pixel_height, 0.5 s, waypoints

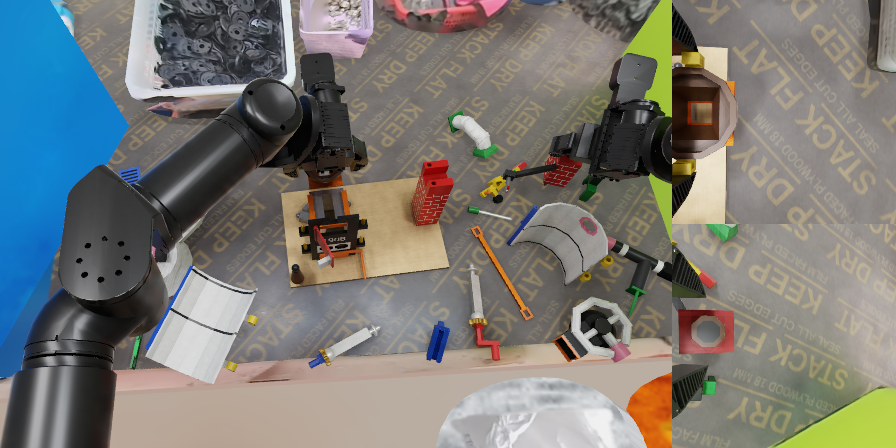R 426 758 491, 13 88 46, 97 0 -26, 55. L -18 769 464, -4 97 25, 99 0 13, 89. Camera 873, 0 91 42, 100 0 0

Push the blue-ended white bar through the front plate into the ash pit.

R573147166496470495479 L288173144501500499459
